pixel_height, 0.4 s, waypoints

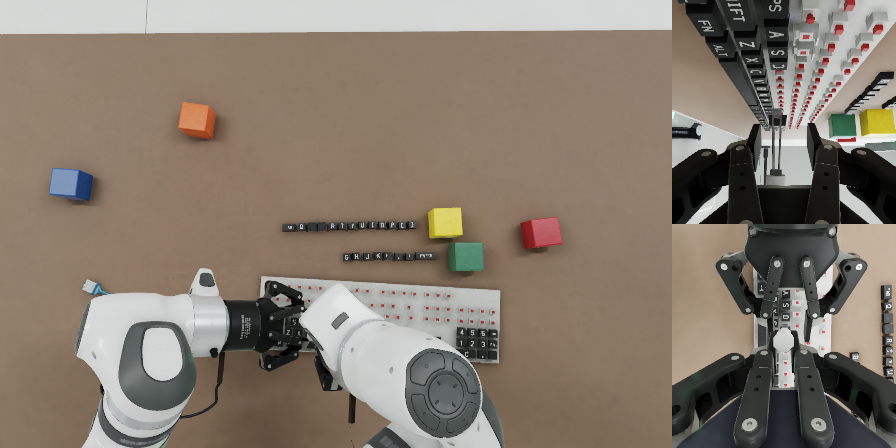R -31 718 -89, -35 94 2, 6 0 100, 15. L -40 785 -81, 82 57 -5, 6 0 100, 42. Camera 867, 0 99 11, 100 0 0

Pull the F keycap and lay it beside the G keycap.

R318334149500500500485 L312326078500501501501
